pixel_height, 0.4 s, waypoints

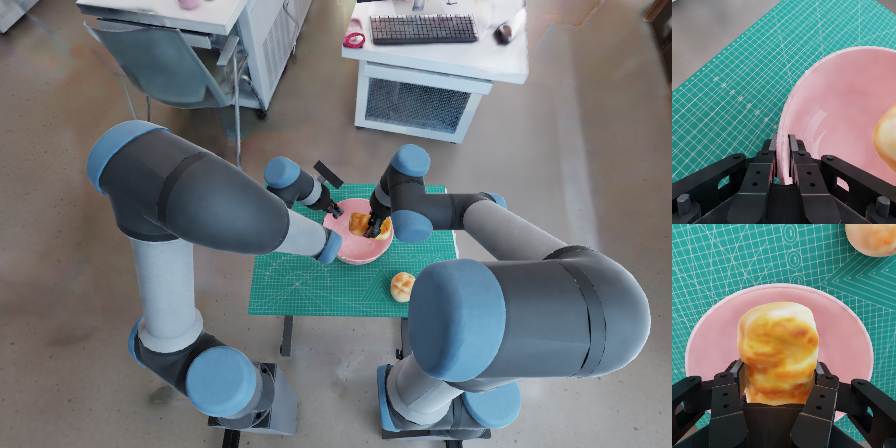R 113 871 512, -20 98 4, -23 -1 -97, 50. L 24 923 591, 48 86 19, 59 -15 -79, 8. Camera 1002, 2 86 51, 100 -2 0

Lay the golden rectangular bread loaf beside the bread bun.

R378219164501500500460 L337209083500500500492
